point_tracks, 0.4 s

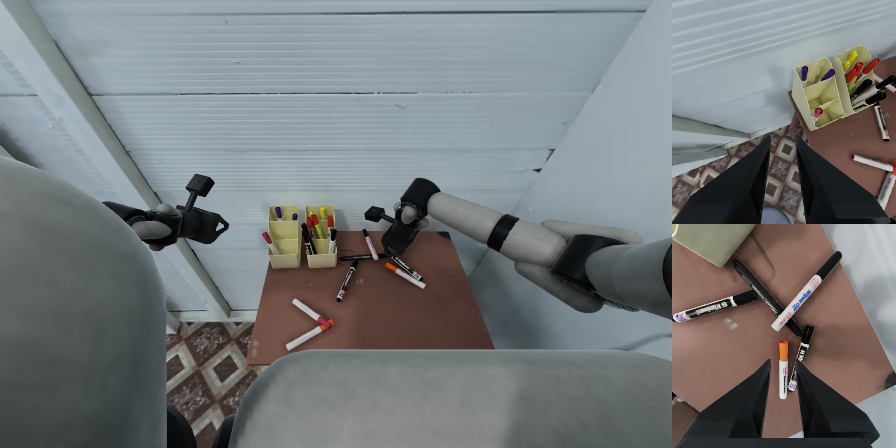R 160 76 737, -14 61 78, 62 -56 55, 30. L -292 2 643, 25 2 97, 94 25 -25, 29. Base. Camera 665, 0 -70 -72
0: (406.2, 225.3, 0.643)
1: (387.0, 255.9, 0.723)
2: (395.7, 245.1, 0.751)
10: (179.8, 224.0, 0.527)
11: (228.2, 227.3, 0.637)
12: (212.0, 222.4, 0.649)
base: (0.000, 0.000, 0.000)

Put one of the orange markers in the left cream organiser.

0: (401.1, 225.8, 0.658)
1: (387.2, 258.4, 0.733)
2: (396.0, 247.5, 0.761)
10: (179.9, 224.0, 0.527)
11: (228.3, 227.5, 0.637)
12: (211.8, 222.4, 0.649)
